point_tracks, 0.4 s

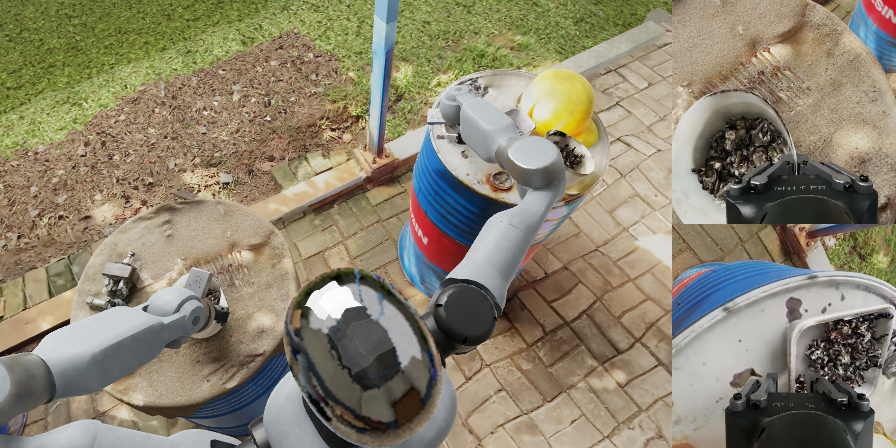R 416 -278 1430, 33 8 94, 10 -99 5, 31. L -280 212 1091, 4 16 99, 96 26 -8, 4. Camera 1117, 0 -50 -87
0: (462.6, 127.1, 1.317)
1: (464.4, 145.4, 1.429)
2: (465.6, 130.0, 1.432)
10: (206.0, 312.0, 0.973)
11: (226.7, 311.7, 1.090)
12: (217.7, 309.1, 1.092)

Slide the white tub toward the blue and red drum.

0: (462.7, 127.0, 1.317)
1: (464.4, 145.6, 1.429)
2: (465.7, 129.8, 1.431)
10: (205.0, 312.5, 0.975)
11: (224.9, 312.0, 1.093)
12: (217.3, 309.7, 1.094)
